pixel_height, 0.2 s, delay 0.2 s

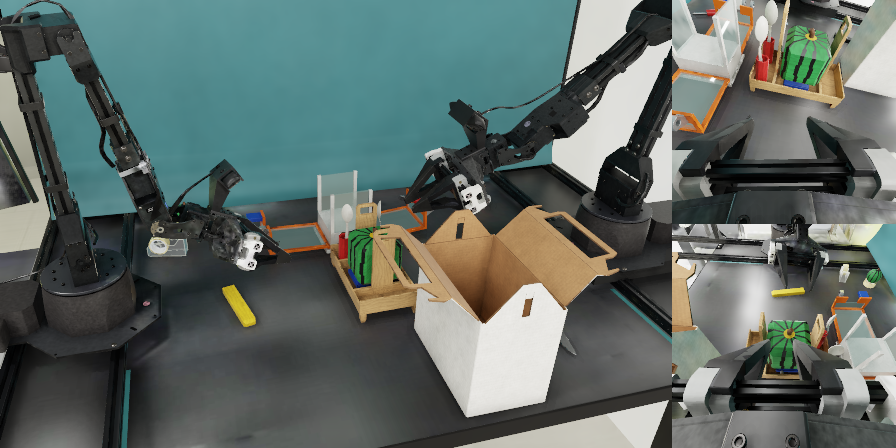R 132 451 873, -88 40 -24, -28 -4 96, 26. L -96 535 850, 85 43 29, 40 -17 -90, 61. Camera 627, 0 49 87, 100 0 0

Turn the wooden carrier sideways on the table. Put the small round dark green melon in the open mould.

R408194195506500476499 L246248087483479506500
